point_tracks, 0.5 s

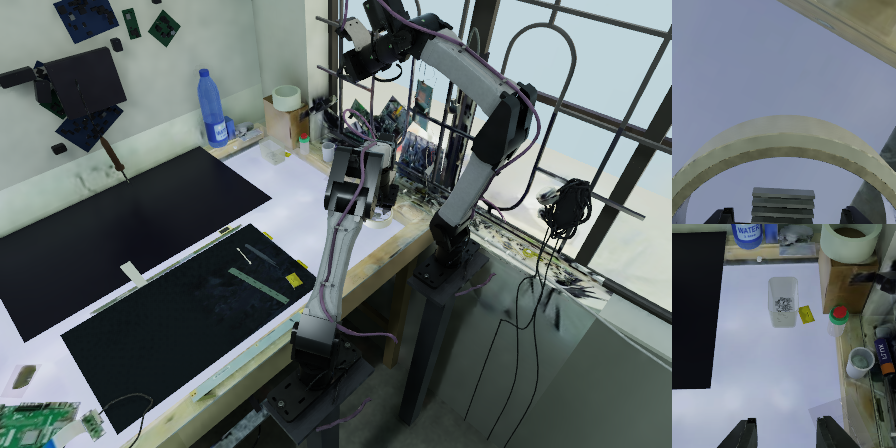R 21 -358 1035, -57 2 82, 71 -49 51, 20. L 120 -41 1254, 7 54 84, 96 20 -21, 34. Camera 856, 0 -73 -69
0: (378.2, 54.5, 0.937)
1: (338.9, 74.3, 1.025)
2: (350.7, 69.1, 1.045)
10: (378.3, 183.8, 1.153)
11: (387.3, 211.5, 1.248)
12: (368.9, 207.8, 1.259)

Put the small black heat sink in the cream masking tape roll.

0: (378.2, 54.4, 0.936)
1: (338.9, 74.3, 1.025)
2: (350.8, 69.0, 1.045)
10: (378.6, 175.2, 1.120)
11: (388.3, 202.6, 1.218)
12: (369.4, 199.0, 1.229)
